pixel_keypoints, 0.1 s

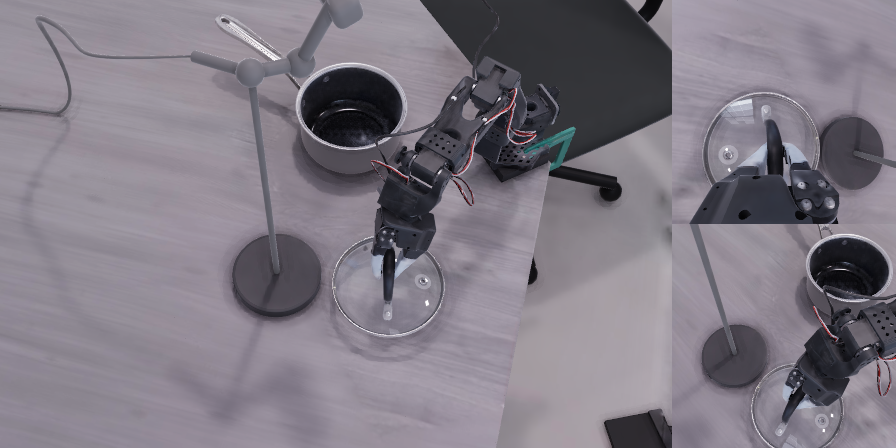R 55 57 1016, -25 76 60, -97 -21 -15, 9. Camera 990, 0 -51 -86

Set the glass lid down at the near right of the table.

R574453499552571497536566499
